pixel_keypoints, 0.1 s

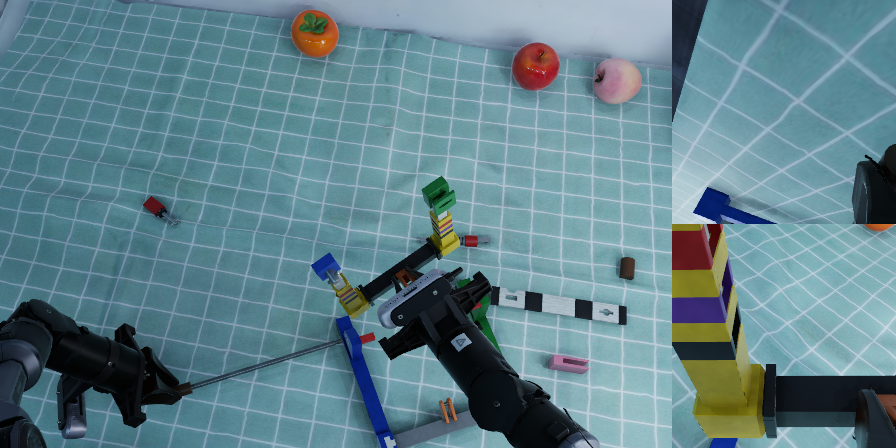R 90 71 887, -37 -49 79, 82 -57 3, 16. L -224 223 958, 56 46 69, -29 -67 68, 16. Camera 1022, 0 -42 -91

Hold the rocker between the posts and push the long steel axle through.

R621688543578608546591600547 L264704500334739493336758504
